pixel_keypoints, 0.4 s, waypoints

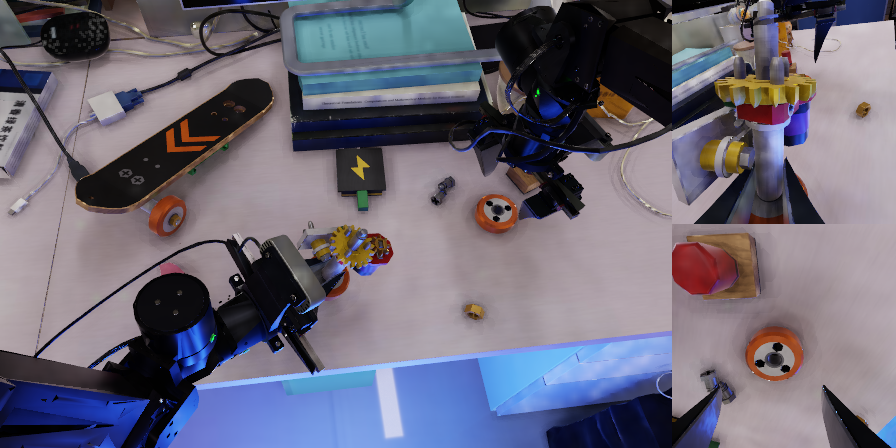R 211 -39 643, -1 49 87, 46 77 -44, 68. L -7 52 578, 79 -42 46, 56 80 -23, 18. Camera 605, 0 -49 -87

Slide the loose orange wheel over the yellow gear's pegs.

R703361507650419504691493507 L400651500499580503488558496
